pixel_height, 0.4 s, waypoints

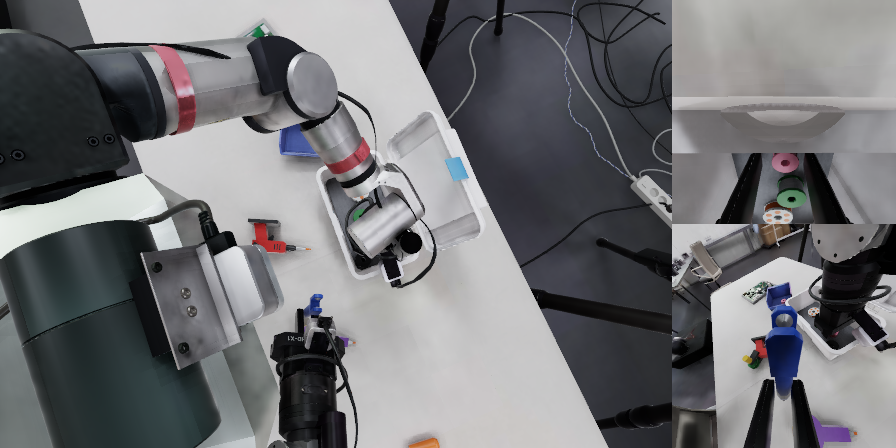R -51 721 -59, -6 57 82, 96 26 -11, 16. L 85 883 109, 0 100 1, -94 0 -35, 44. Camera 918, 0 99 15, 100 0 0

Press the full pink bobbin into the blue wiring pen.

R307319198500500500484 L373237029499501500456
